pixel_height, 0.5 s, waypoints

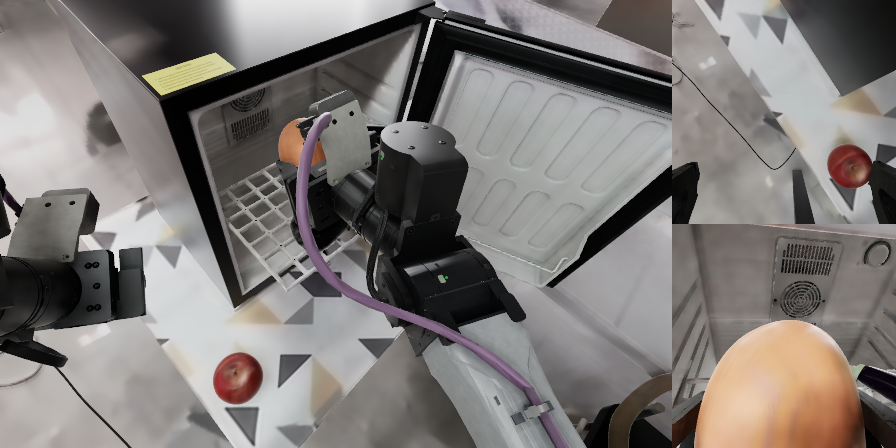R -8 299 329, -54 21 81, 81 -11 57, 69. L -241 378 178, -12 87 47, 98 2 20, 90. Camera 697, 7 80 60, 100 -8 0

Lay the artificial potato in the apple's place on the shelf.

R300152399498498499496 L093288319
